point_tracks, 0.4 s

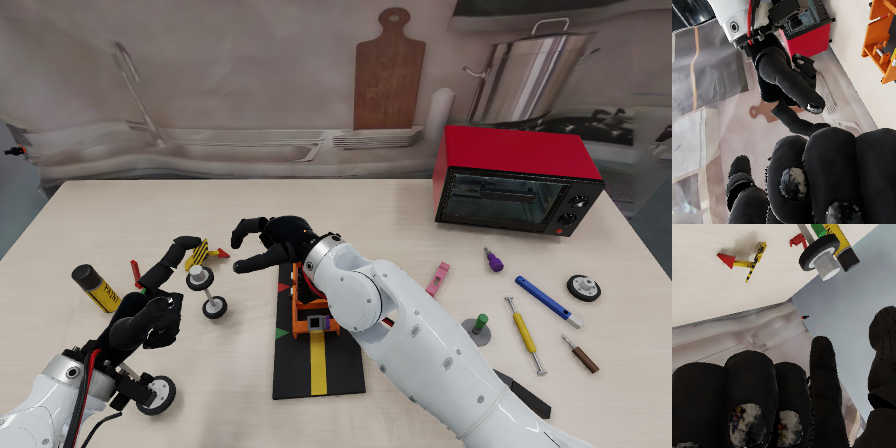R -162 54 606, -92 39 3, 26 67 -69, 35, tips -12 -134 194, -4 -181 192, -4 -127 90, 6 -125 86, 10 -127 69. L -175 93 477, 96 -24 -10, -5 -55 84, 91, tips -76 100 183, -70 219 183, -11 134 94, -1 132 79, 10 126 67. Camera 699, -2 -68 -73
0: (305.4, 228.8, 0.603)
1: (238.6, 244.7, 0.625)
2: (241.2, 268.7, 0.587)
3: (-0.012, -0.134, 0.194)
4: (-0.004, -0.181, 0.192)
5: (-0.004, -0.127, 0.090)
6: (0.006, -0.125, 0.086)
7: (0.010, -0.127, 0.069)
10: (121.8, 314.1, 0.489)
11: (213.5, 267.1, 0.524)
12: (192.2, 327.0, 0.431)
13: (-0.076, 0.100, 0.183)
14: (-0.070, 0.219, 0.183)
15: (-0.011, 0.134, 0.094)
16: (-0.001, 0.132, 0.079)
17: (0.010, 0.126, 0.067)

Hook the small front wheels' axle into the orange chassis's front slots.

0: (280.5, 219.3, 0.625)
1: (221.7, 242.9, 0.654)
2: (225.2, 265.3, 0.618)
10: (121.5, 313.9, 0.488)
11: (213.4, 267.1, 0.523)
12: (192.0, 327.0, 0.431)
